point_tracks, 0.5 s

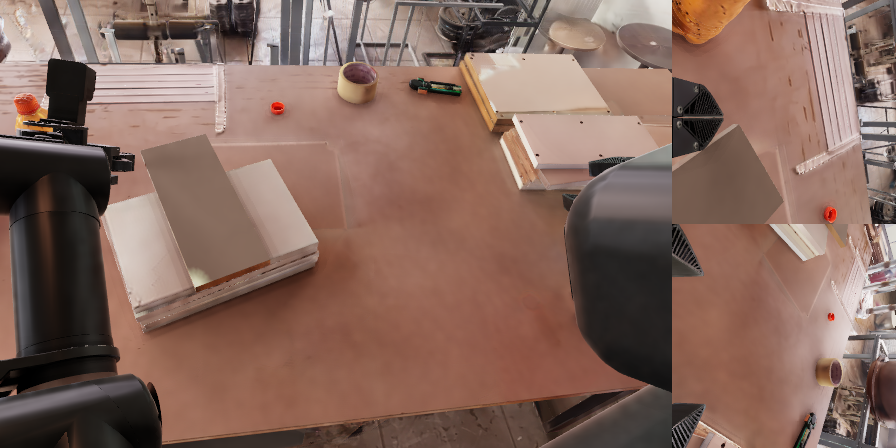R 378 -65 790, -68 -11 72, 66 -52 54, 103. L -352 -105 804, -3 -15 99, 99 13 5, 0. Camera 728, 11 -59 -80
0: (652.0, 188.7, 0.703)
1: (551.6, 203.0, 0.756)
2: (581.6, 167.1, 0.823)
10: (90.6, 162.0, 0.685)
11: (130.7, 161.5, 0.805)
12: (118.5, 159.9, 0.804)

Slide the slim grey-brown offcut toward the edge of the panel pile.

10: (103.7, 160.9, 0.705)
11: (144.8, 161.4, 0.824)
12: (133.2, 159.2, 0.824)
